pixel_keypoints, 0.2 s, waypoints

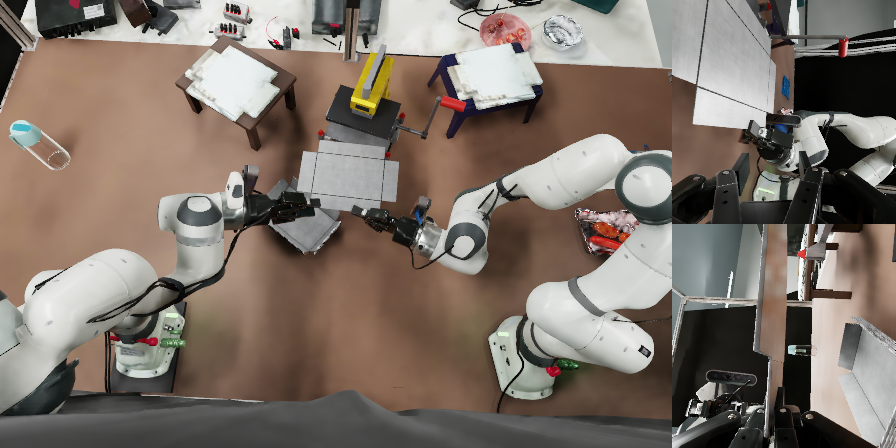R 55 -34 1169, -92 -39 10, -3 30 95, 3. L -56 -41 1079, 93 -6 35, 31 -37 -88, 52. Camera 1286, 2 -35 -94

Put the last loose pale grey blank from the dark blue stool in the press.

R562507500521480503520482497 L431481506481468507475484501
